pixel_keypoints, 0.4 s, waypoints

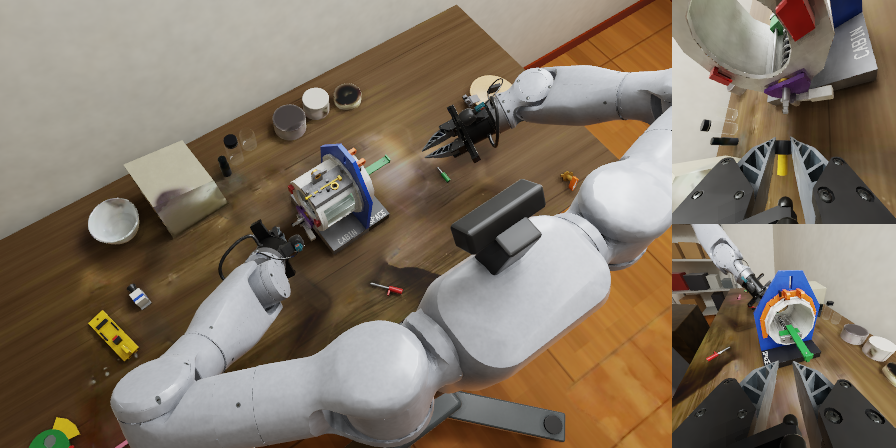R 206 -161 1130, -85 42 31, -29 -87 40, 16. L -133 23 1154, 4 -40 92, 50 80 33, 16. Camera 1134, 0 -42 -91

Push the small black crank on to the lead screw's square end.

R642354500595405499588381501 L442543507452513504448502508
